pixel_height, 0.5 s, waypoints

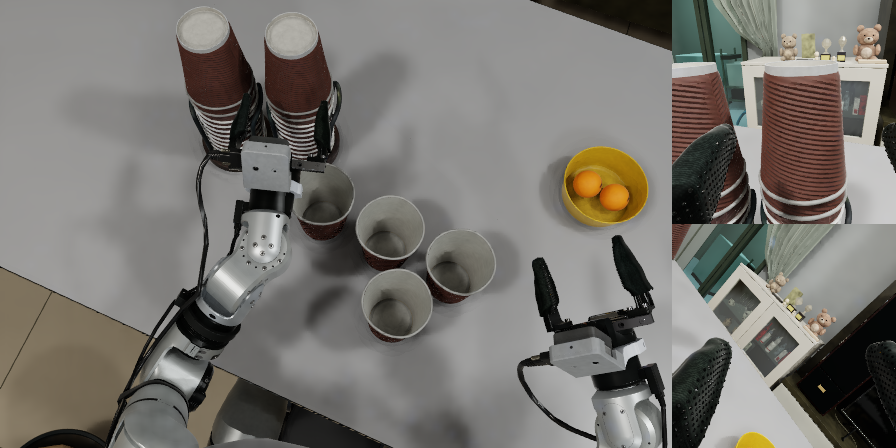R 248 682 205, -27 -19 94, 73 -68 7, 74. L -59 707 395, 11 -16 98, 99 0 -11, 77. Camera 961, 0 94 33, 100 0 0

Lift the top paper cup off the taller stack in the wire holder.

R578258279 L291051247500500500501
